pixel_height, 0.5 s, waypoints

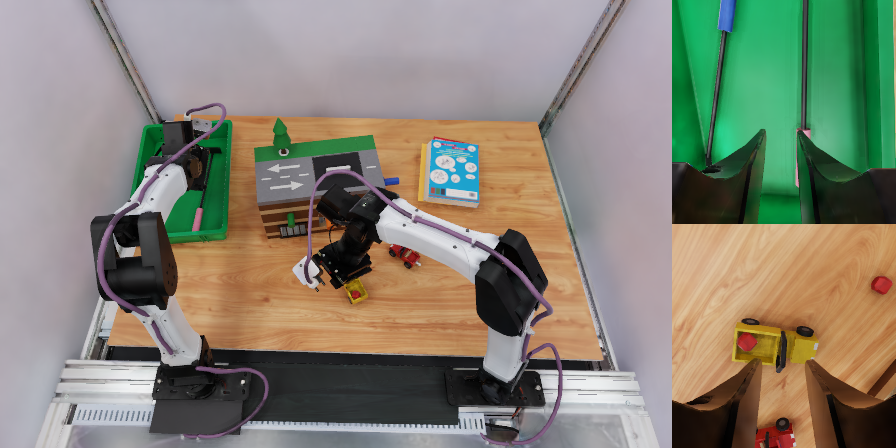R 13 850 374, -36 91 -21, -60 -6 80, 34. L -355 845 623, -20 75 63, 96 28 -2, 20. Camera 960, 0 86 51, 100 0 0

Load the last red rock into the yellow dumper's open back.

R290257114497541510501 L192180115500500500501
